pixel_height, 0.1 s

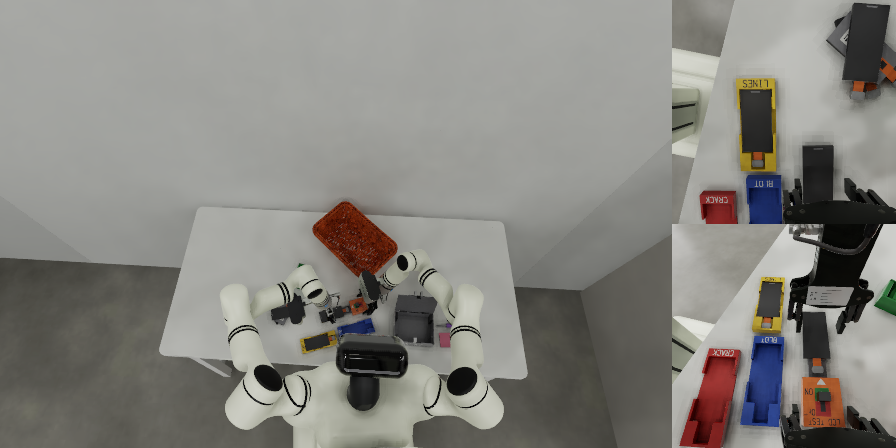R 80 1372 435, -40 91 -12, -28 0 96, 60. L -35 1359 403, 16 99 4, -27 0 96, 53. Camera 1405, -1 87 48, 100 1 0

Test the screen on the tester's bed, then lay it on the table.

R361305022500500500501 L331312042501499499501
